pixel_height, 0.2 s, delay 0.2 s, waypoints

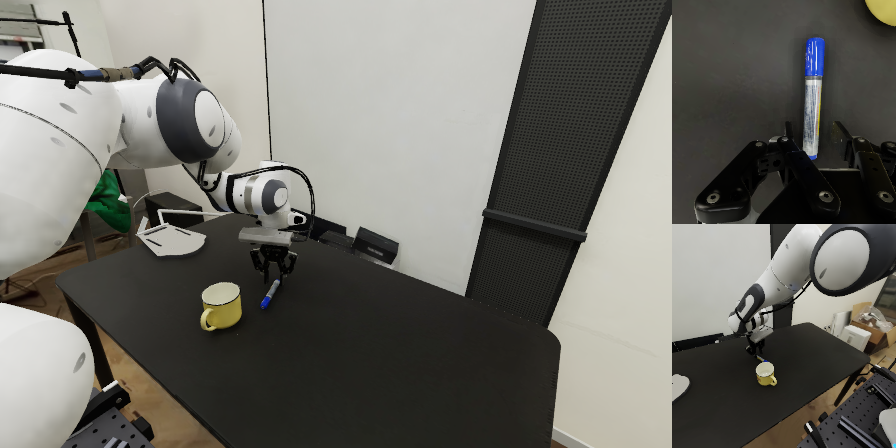R -163 569 807, -2 98 -18, -99 1 16, 44. Camera 603, 1 43 91, 100 -3 0

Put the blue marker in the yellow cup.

R275282025503500500491
